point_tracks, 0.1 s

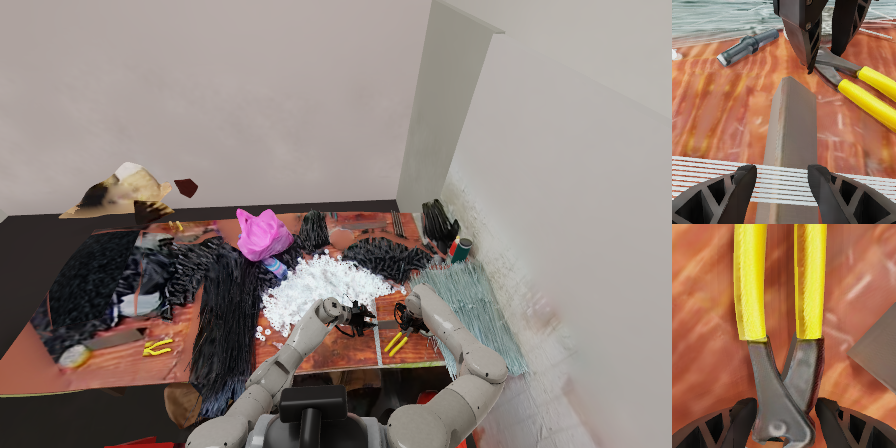R 315 437 1201, 2 70 71, -70 -50 51, 36. L 159 413 1205, 79 34 50, 11 74 -67, 30. Camera 1189, -1 -70 -72
0: (415.5, 313.8, 1.116)
1: (415.9, 332.0, 1.187)
2: (405.0, 322.8, 1.216)
10: (351.9, 316.2, 1.144)
11: (374.7, 327.0, 1.188)
12: (372.4, 315.6, 1.222)

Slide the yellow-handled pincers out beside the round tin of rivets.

0: (414.2, 310.2, 1.124)
1: (411.2, 325.1, 1.205)
2: (406.9, 322.4, 1.214)
10: (351.7, 316.1, 1.144)
11: (374.4, 326.8, 1.188)
12: (372.1, 315.6, 1.221)
